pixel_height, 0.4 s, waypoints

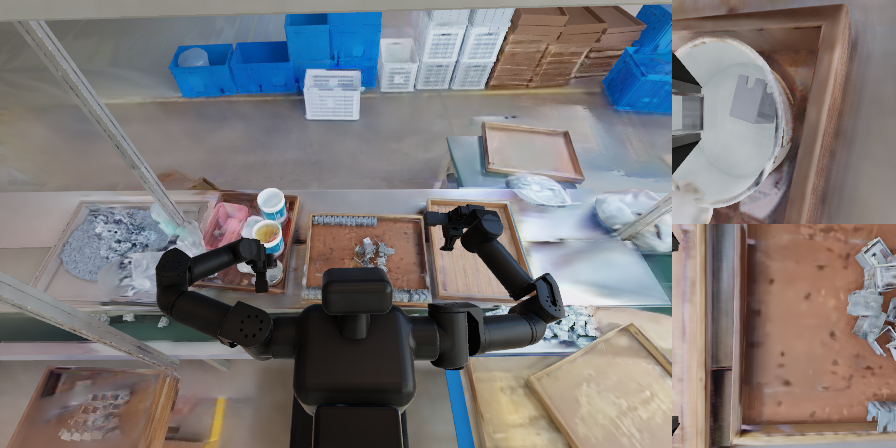R 375 1056 645, -21 96 17, 2 -17 98, 107. L -313 1219 612, 1 95 31, -99 4 -10, 30. Camera 1274, -2 83 56, 100 2 0

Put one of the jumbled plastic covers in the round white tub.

R439237218500500500500 L270268032499500501491
